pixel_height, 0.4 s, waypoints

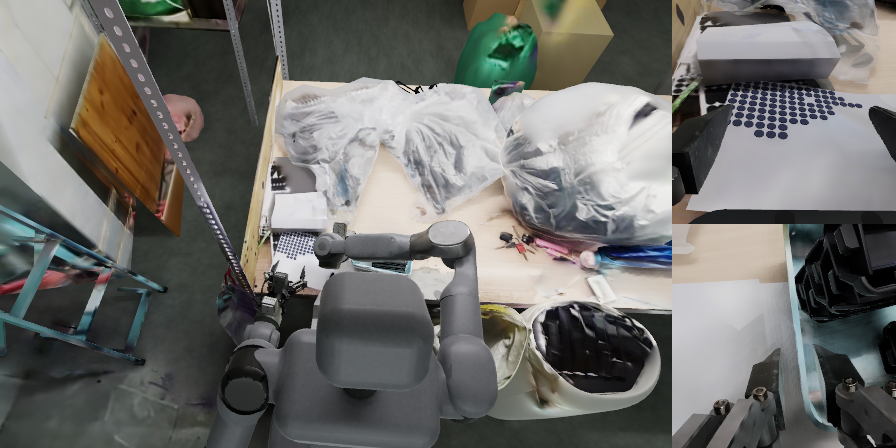R 86 1249 624, 29 89 35, 95 -23 -21, 23. L -132 1162 552, 20 28 94, 98 2 -22, 88. Camera 1282, 1 85 52, 100 -2 0

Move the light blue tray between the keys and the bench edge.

R354257031499499500477
